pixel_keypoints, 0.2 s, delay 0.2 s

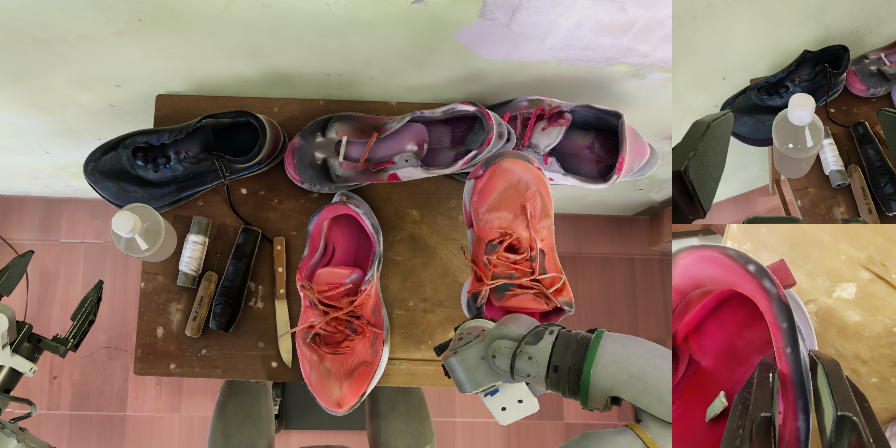R 190 134 782, 30 -3 95, -83 49 28, 16. L -294 54 662, 38 -81 45, 92 36 -12, 82. Camera 880, 2 -18 -98

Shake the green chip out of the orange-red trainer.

R637680508649624508635633504 L158730500
